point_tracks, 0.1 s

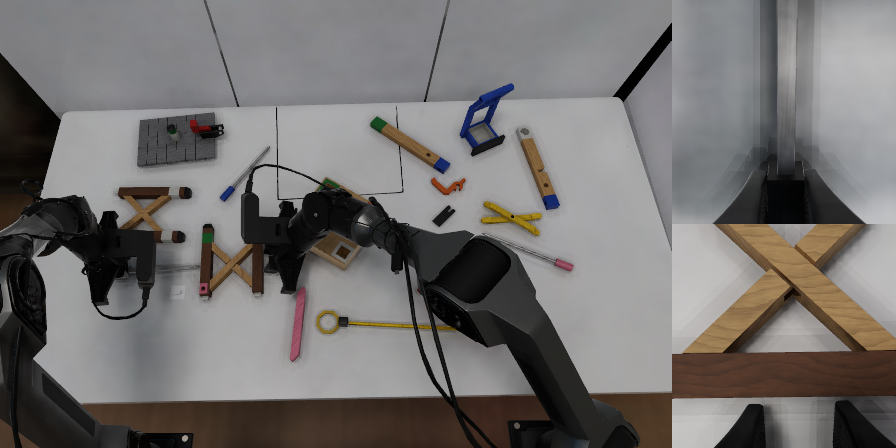R -118 65 903, -49 40 78, -6 -90 42, 29. L -388 85 904, -2 42 91, 8 90 -42, 14. Camera 861, -2 -43 -90
0: (299.1, 235.0, 0.810)
1: (270.7, 272.9, 0.893)
2: (270.5, 247.5, 0.913)
10: (94.1, 245.4, 0.795)
11: (120.9, 279.8, 0.896)
12: (122.8, 262.2, 0.911)

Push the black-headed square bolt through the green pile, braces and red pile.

0: (299.2, 235.1, 0.810)
1: (270.7, 273.1, 0.892)
2: (270.6, 247.3, 0.914)
10: (93.5, 245.4, 0.795)
11: (120.5, 276.4, 0.899)
12: (121.6, 266.0, 0.908)
